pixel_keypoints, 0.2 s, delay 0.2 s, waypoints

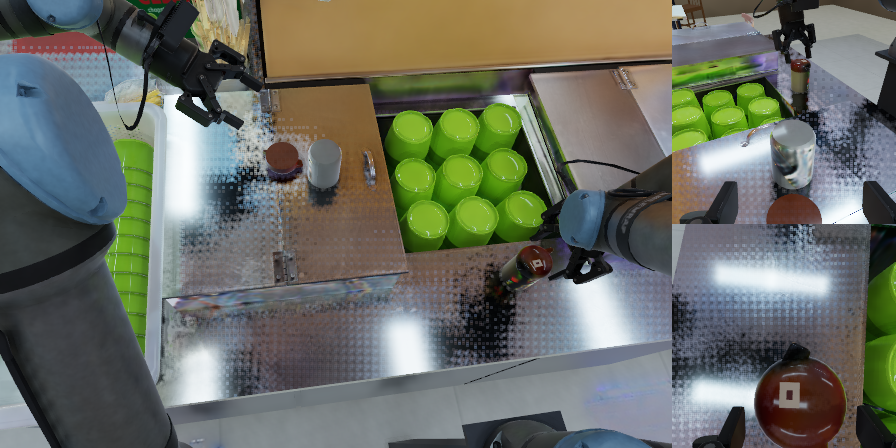R 387 63 840, -39 47 79, -26 -88 40, 75. L -145 -200 767, 82 46 33, -30 85 -43, 81. Camera 855, 7 -43 -90

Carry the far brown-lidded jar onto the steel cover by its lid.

R749516525708591524687527520 L350265500403361498428291501
